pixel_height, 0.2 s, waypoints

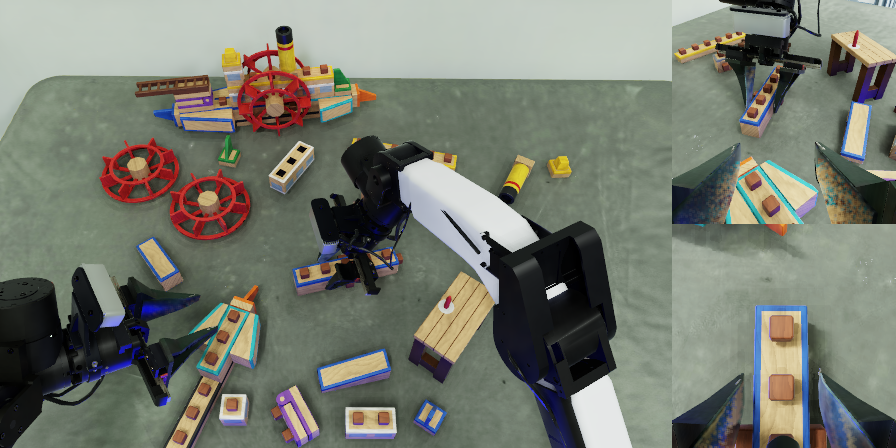R -9 683 404, -49 86 -13, -26 0 96, 44. L -158 561 270, 77 38 50, 55 0 -84, 45. Camera 708, 0 81 58, 100 0 0

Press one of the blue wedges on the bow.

R328272025500500500502 L199316147500500500501
